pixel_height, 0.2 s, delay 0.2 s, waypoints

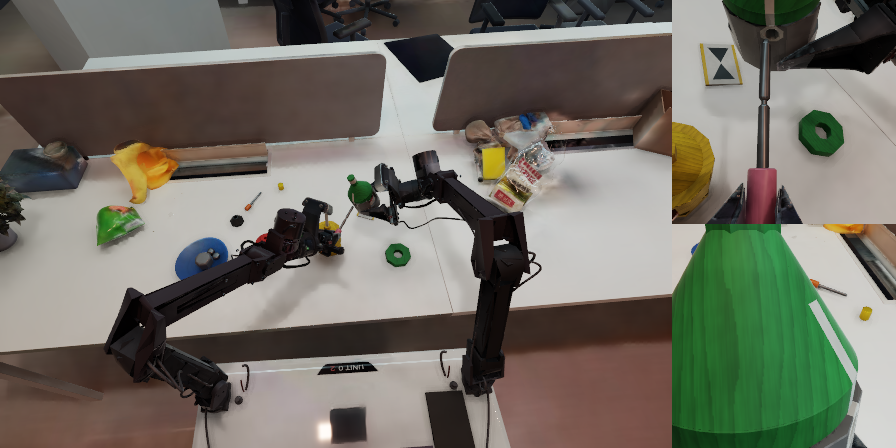R 64 746 589, -92 39 6, 4 -7 100, 68. L -20 739 478, 63 54 57, 77 -32 -55, 14. Camera 913, -2 82 57, 100 2 0

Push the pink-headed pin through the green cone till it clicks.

R366202167500500500459 L337231177500500502486
